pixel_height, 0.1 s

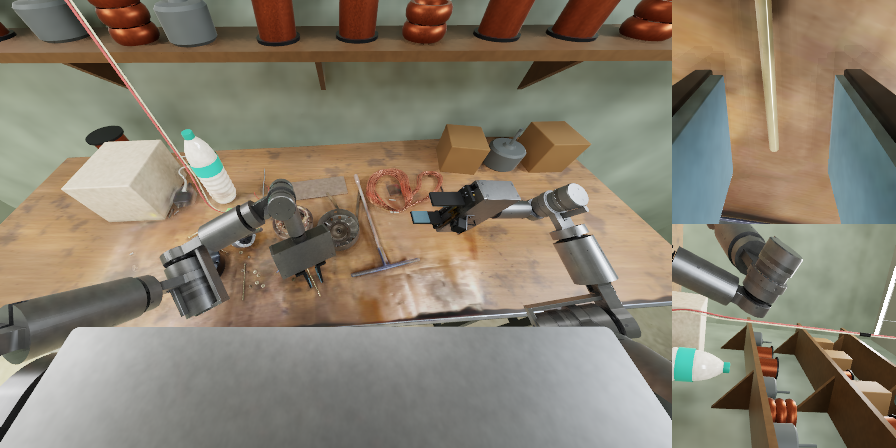R 189 358 290, -98 -16 -12, 18 -97 -16, 68. L -67 599 230, 19 92 -35, 89 -1 45, 26. Base. Head 0 54. Camera 633, -1 82 58, 100 1 0

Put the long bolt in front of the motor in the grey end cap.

R426209274500500500500 L315281031499499500498 B500500500 E500500
